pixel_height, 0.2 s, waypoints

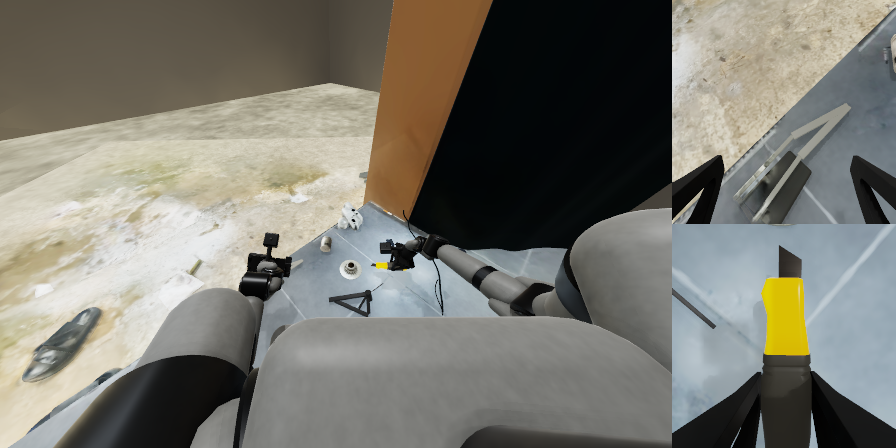R 240 691 434, -33 94 2, 9 1 100, 33. L -228 575 383, -14 66 73, 98 20 1, 89. Base. Camera 747, 0 71 70, 100 0 0

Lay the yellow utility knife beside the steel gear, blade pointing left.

R390268041499490501467 B500500500
